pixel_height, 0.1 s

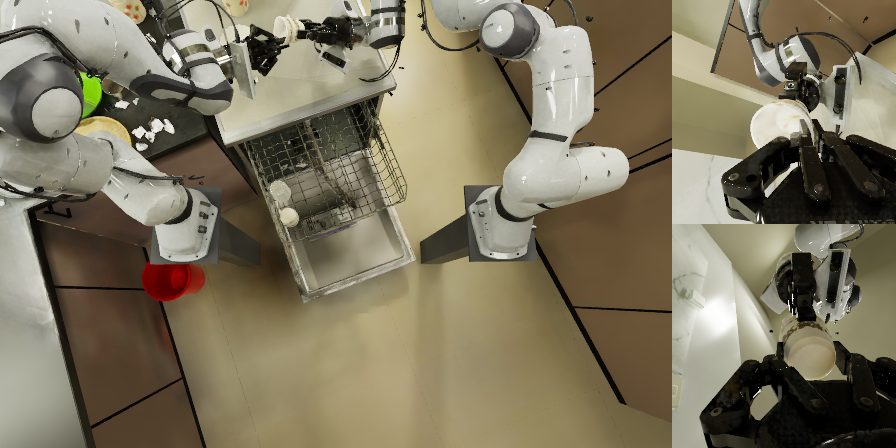R -109 901 694, -78 -49 -38, 60 -44 -67, 58. L -137 909 664, 80 28 52, 3 86 -52, 9. Camera 1129, 0 98 18, 100 0 0

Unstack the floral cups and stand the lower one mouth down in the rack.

R294031228500500500460 L284043220500500500493
